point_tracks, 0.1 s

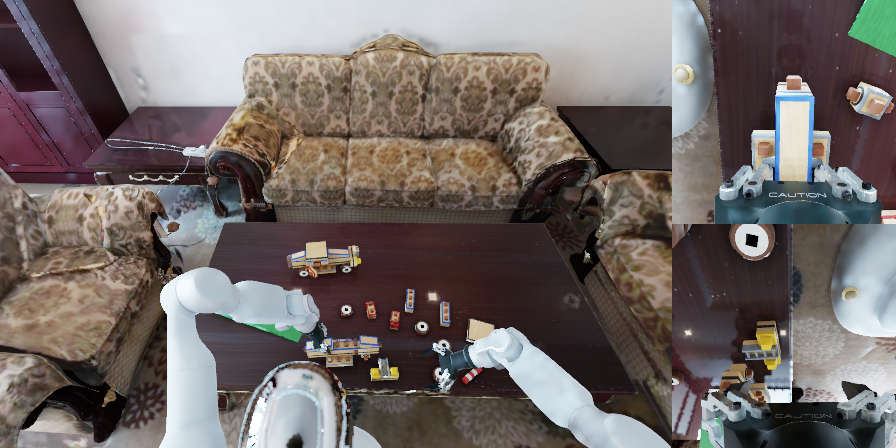R 271 473 1087, -69 49 54, -5 71 -70, 100. L -24 446 1225, 36 66 66, -2 -70 71, 31. Camera 1262, -3 -70 -71
0: (453.9, 362.3, 1.023)
1: (418.6, 354.0, 1.130)
2: (423.5, 392.2, 1.045)
10: (316.0, 333.3, 1.146)
11: (329.2, 341.6, 1.243)
12: (329.3, 355.3, 1.207)

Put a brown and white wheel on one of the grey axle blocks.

0: (453.9, 362.2, 1.023)
1: (418.6, 353.8, 1.130)
2: (423.5, 392.4, 1.045)
10: (322.0, 317.4, 1.167)
11: (333.3, 332.6, 1.251)
12: (332.1, 337.7, 1.237)
